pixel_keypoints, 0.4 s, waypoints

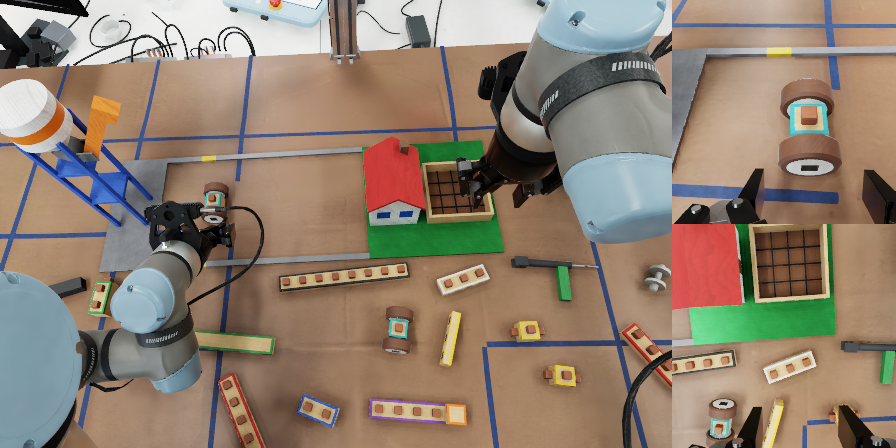R 222 -34 602, 9 39 92, 100 -2 -9, 51. L -254 -1 869, 2 -36 93, 100 -5 -4, 67. Camera 828, -5 -41 -91

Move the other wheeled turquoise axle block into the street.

R607553656571585630619592629 L352538491393499493353503492
